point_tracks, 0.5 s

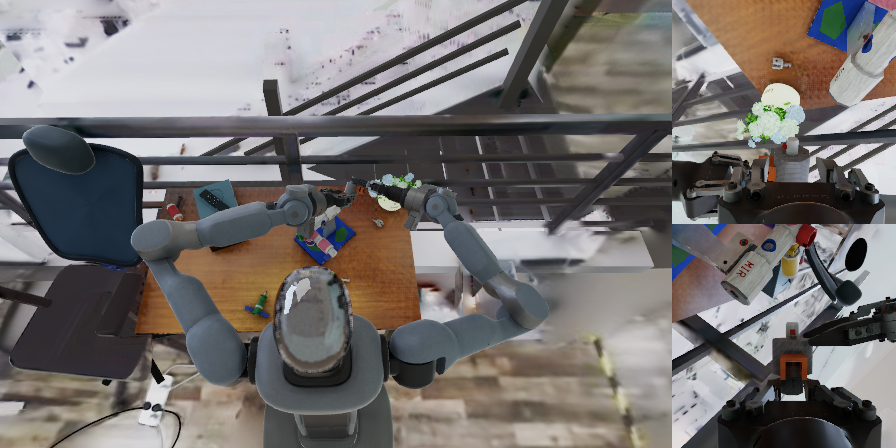R 65 -142 1293, -84 -33 42, -43 -3 -90, 24. L 37 -97 1277, 50 -20 85, -85 -30 43, 52. Camera 1370, 0 -48 -88
0: (388.7, 191.7, 1.243)
1: (358.4, 181.6, 1.313)
2: (353.2, 179.9, 1.274)
10: (328.3, 199.6, 1.176)
11: (337.7, 191.2, 1.293)
12: (357.0, 197.1, 1.262)

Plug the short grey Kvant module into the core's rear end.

0: (388.6, 191.7, 1.243)
1: (357.0, 181.2, 1.302)
2: (354.6, 180.4, 1.284)
10: (325.4, 200.8, 1.164)
11: (335.0, 192.1, 1.282)
12: (354.7, 198.1, 1.250)
